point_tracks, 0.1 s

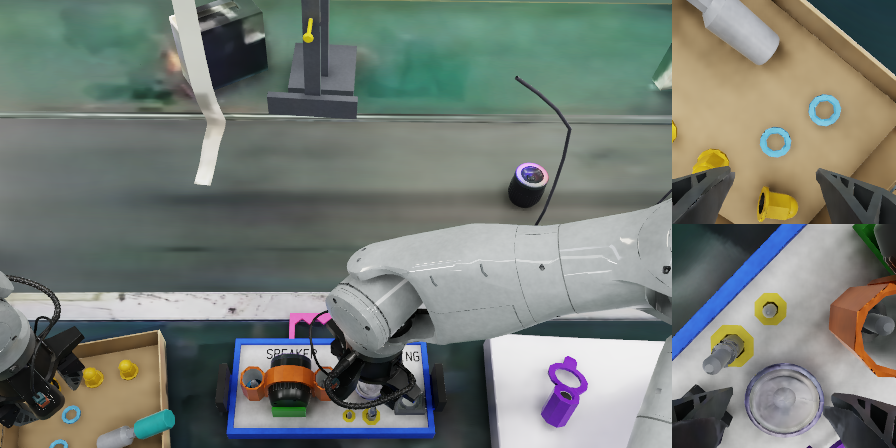R 50 221 845, -1 59 81, -71 -57 41, 58. L -373 231 792, -2 58 81, -68 59 -43, 46. Camera 855, 1 -58 -81
0: (377.2, 344.5, 0.748)
1: (392.5, 400.2, 0.829)
2: (351.9, 362.8, 0.861)
10: (15.4, 363.3, 0.695)
11: (30.4, 417.2, 0.778)
12: (75.1, 381.3, 0.807)

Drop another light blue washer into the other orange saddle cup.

0: (378.6, 333.5, 0.725)
1: (393.7, 391.3, 0.807)
2: (351.9, 353.0, 0.838)
10: (15.4, 363.2, 0.695)
11: (30.4, 417.1, 0.778)
12: (75.0, 381.4, 0.807)
